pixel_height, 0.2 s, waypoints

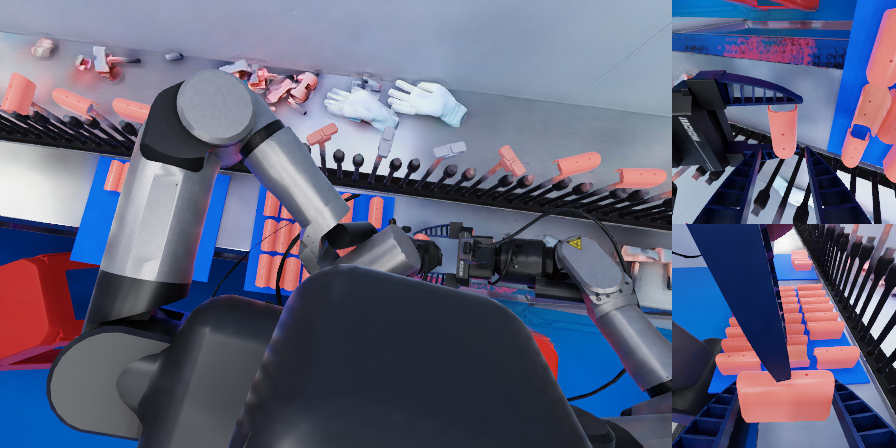R 176 764 80, -90 41 13, 15 1 99, 75. L 162 714 81, 43 88 18, -90 41 13, 44. Camera 864, 0 98 18, 100 0 0

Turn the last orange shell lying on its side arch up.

R417253100500500500490 L417251139499500501501
